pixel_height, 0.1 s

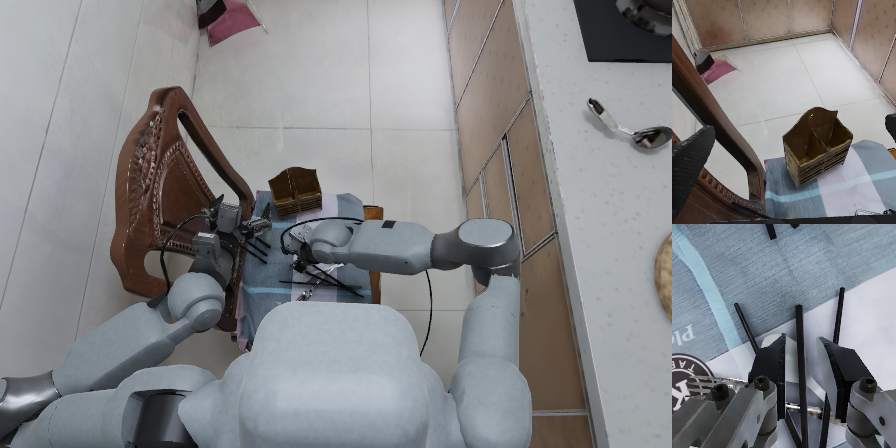R -102 1294 417, -29 95 13, 47 2 88, 23. L -192 962 458, 16 46 87, 98 1 -18, 100. Camera 1379, 1 92 38, 100 -1 0

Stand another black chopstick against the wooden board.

R298262083502496498501 L247199417500500500500
